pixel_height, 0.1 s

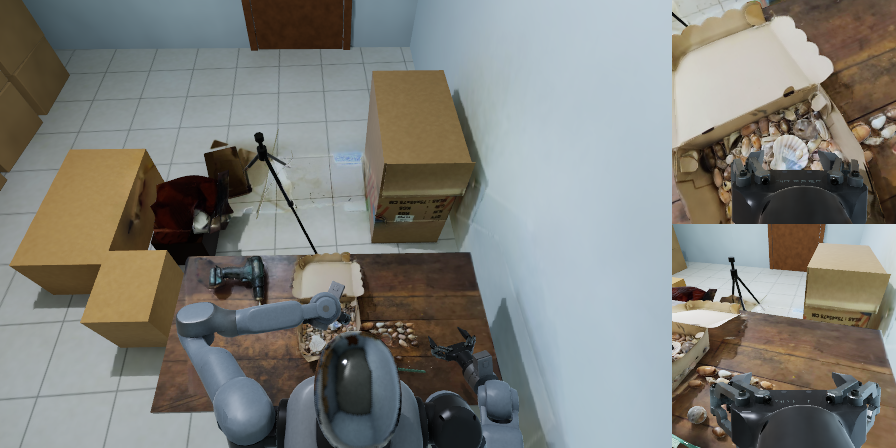R 359 1225 401, -23 57 79, 96 0 28, 103. L 9 1325 491, 12 96 27, 92 0 -40, 73. Camera 1393, 0 83 56, 100 -1 0

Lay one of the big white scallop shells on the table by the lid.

L336317060500500500499
